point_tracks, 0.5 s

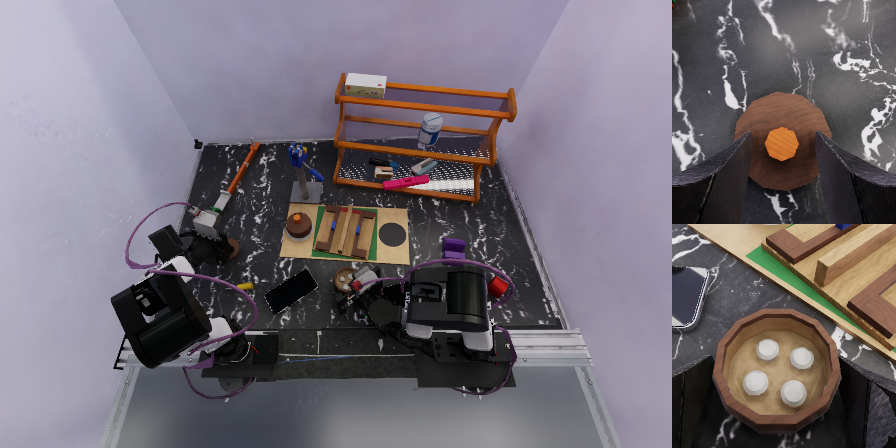R 31 165 855, -58 -58 57, 80 -53 28, 91. L -340 66 911, 29 -38 88, 94 27 -19, 45. Camera 845, -4 -51 -86
0: (374.1, 313.4, 0.787)
1: (331.1, 293.3, 0.839)
2: (361.7, 270.8, 0.870)
10: (197.0, 265.5, 0.806)
11: (233.9, 248.8, 0.905)
12: (215.2, 242.7, 0.918)

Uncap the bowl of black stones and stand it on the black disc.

0: (384.5, 319.7, 0.734)
1: (337.7, 298.4, 0.788)
2: (370.0, 273.8, 0.818)
10: (185.1, 264.9, 0.751)
11: (226.5, 247.2, 0.848)
12: (207.2, 240.4, 0.862)
